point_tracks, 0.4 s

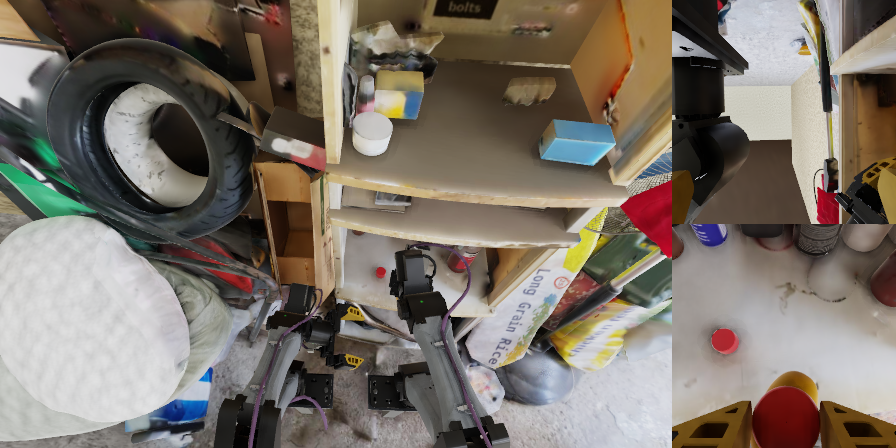R 191 141 901, 17 -10 98, 97 17 -15, 30. L 57 283 858, 92 25 29, 6 -84 53, 92. Camera 1482, -1 -54 -84
0: (411.6, 291.6, 0.783)
1: (400.0, 276.5, 0.905)
2: (419.3, 280.2, 0.897)
10: (313.2, 330.8, 0.823)
11: (359.5, 316.3, 0.888)
12: (358.4, 362.5, 0.829)

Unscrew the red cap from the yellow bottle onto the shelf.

0: (411.3, 341.6, 0.705)
1: (393.6, 327.8, 0.824)
2: (401.8, 326.1, 0.825)
10: (313.2, 330.9, 0.823)
11: (359.5, 316.1, 0.888)
12: (358.4, 362.8, 0.828)
